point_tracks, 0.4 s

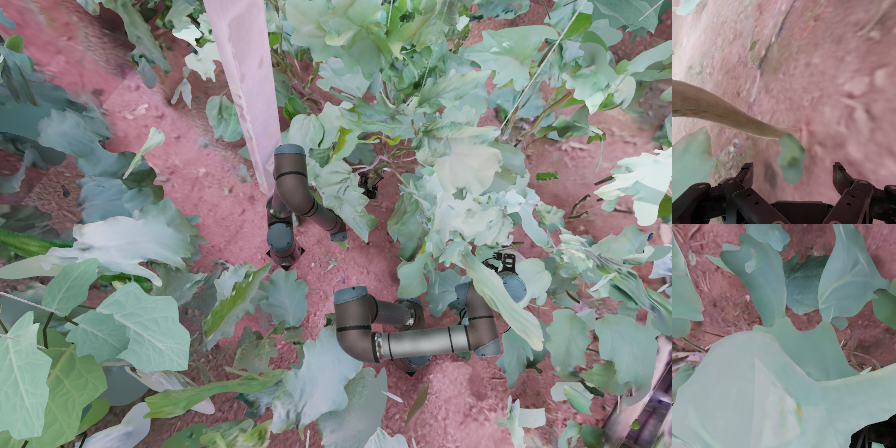R 604 184 1356, 33 -3 94, -77 -59 25, 88. L 151 -192 1913, 24 -27 93, -12 94 31, 88. Camera 1758, 0 -38 -92
0: (505.6, 280.0, 1.243)
1: (515.4, 283.8, 1.343)
2: (489.3, 265.4, 1.370)
10: (361.2, 191.0, 1.801)
11: (363.9, 196.7, 1.930)
12: (366.9, 176.2, 1.896)

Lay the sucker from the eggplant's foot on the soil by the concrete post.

10: (361.5, 190.9, 1.802)
11: (364.2, 196.2, 1.930)
12: (367.1, 176.4, 1.898)
